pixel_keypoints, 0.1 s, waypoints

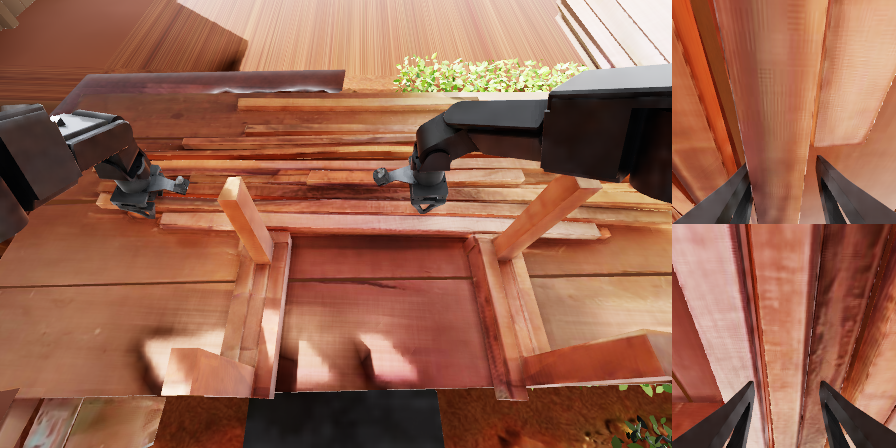R 191 -53 663, 12 50 86, 3 -87 50, 51. L -422 -40 690, -11 51 85, -2 86 -52, 46. Base. Camera 618, 0 -50 -86

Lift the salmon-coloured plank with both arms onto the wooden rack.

R593412501587488499584444504 L298423504318489506327458501 B500500500
